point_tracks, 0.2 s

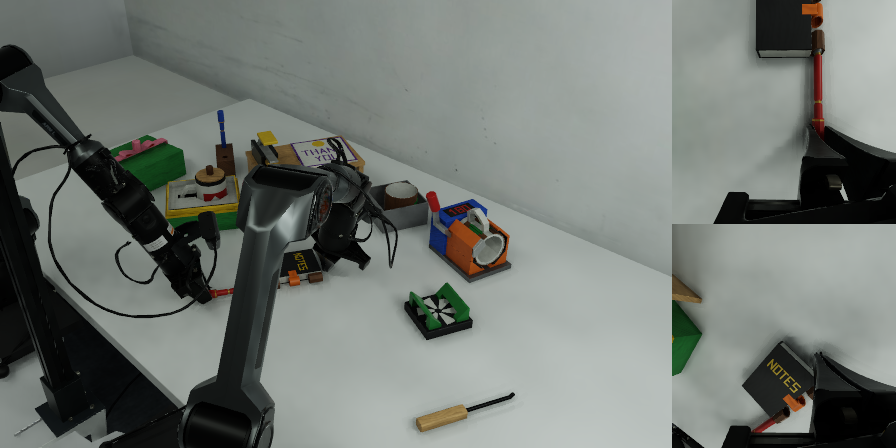R -13 73 1217, -14 62 78, 79 54 -28, 0. L -229 119 1150, 41 70 58, 24 53 -81, 14. Camera 738, -1 -84 -54
0: (338.2, 223.3, 1.124)
1: (324.5, 260.6, 1.220)
2: (333.1, 266.7, 1.214)
10: (165.2, 245.0, 1.081)
11: (204.6, 298.8, 1.136)
12: (203.0, 286.6, 1.164)

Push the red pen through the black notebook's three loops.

0: (338.3, 223.3, 1.124)
1: (324.5, 260.6, 1.220)
2: (333.2, 266.7, 1.214)
10: (173.7, 242.8, 1.083)
11: (212.4, 293.9, 1.144)
12: (211.2, 286.8, 1.161)
